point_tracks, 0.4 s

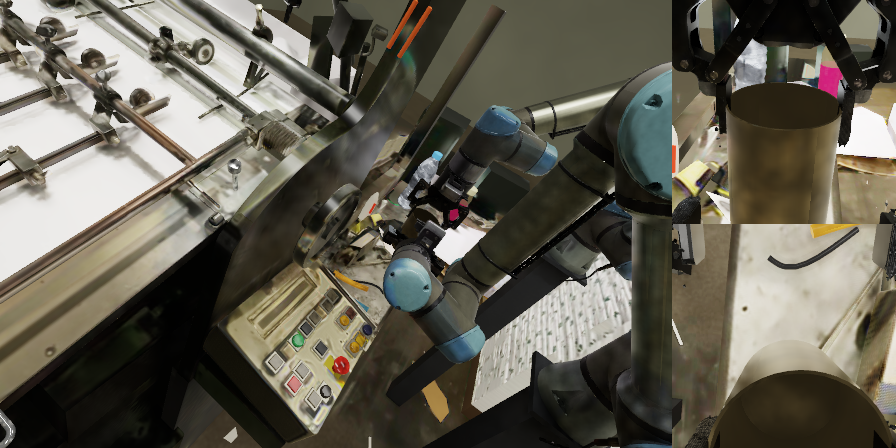R 225 0 905, -39 69 60, -82 -56 11, 78. L 190 46 839, 26 -18 95, 82 56 -12, 87. Camera 479, 39 -70 -60
0: (449.6, 189.2, 0.833)
1: (438.4, 234.7, 0.899)
2: (406.5, 213.5, 0.911)
10: (412.0, 256.3, 0.725)
11: (433.5, 255.9, 0.832)
12: (396.1, 230.6, 0.845)

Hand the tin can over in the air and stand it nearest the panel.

0: (449.8, 192.4, 0.823)
1: (432.0, 233.7, 0.892)
2: (412.9, 221.1, 0.899)
10: (411.9, 256.5, 0.725)
11: (433.7, 256.1, 0.832)
12: (395.9, 230.7, 0.845)
